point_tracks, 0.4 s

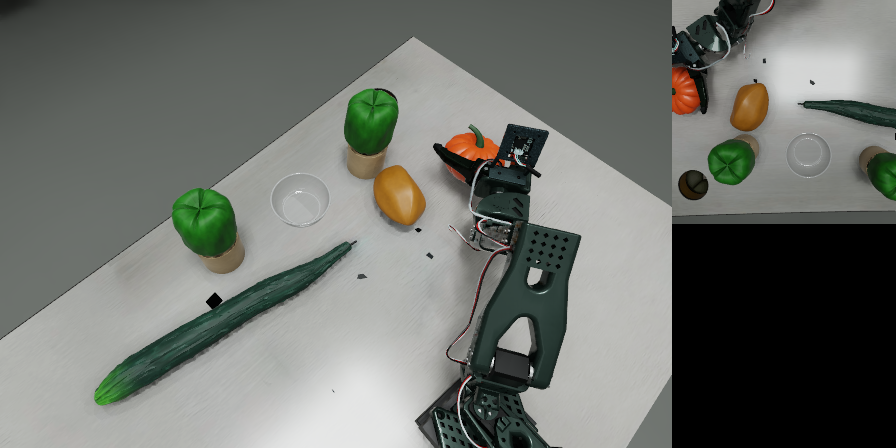R 231 -119 604, 25 -87 43, 97 24 -9, 99. Camera 553, 2 -45 -89
0: (492.3, 212.4, 0.552)
1: (458.5, 130.3, 0.610)
2: (543.2, 148.8, 0.599)

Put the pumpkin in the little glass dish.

0: (503.7, 220.3, 0.506)
1: (462.5, 142.1, 0.583)
2: (552.2, 161.2, 0.569)
